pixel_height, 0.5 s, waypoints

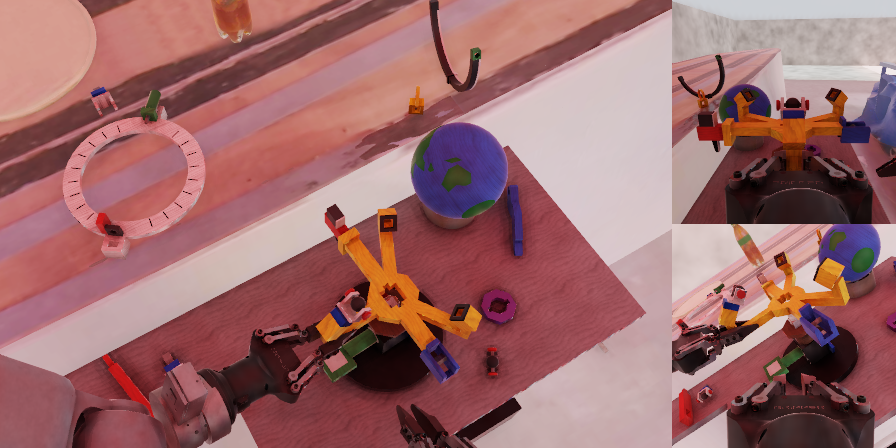R 88 862 191, -39 50 77, 88 45 15, 18. L 12 831 285, 80 26 54, 56 0 -83, 16. Camera 882, 0 89 46, 100 0 0

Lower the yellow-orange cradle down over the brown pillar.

R409411020500500500501 L344329042500501499484
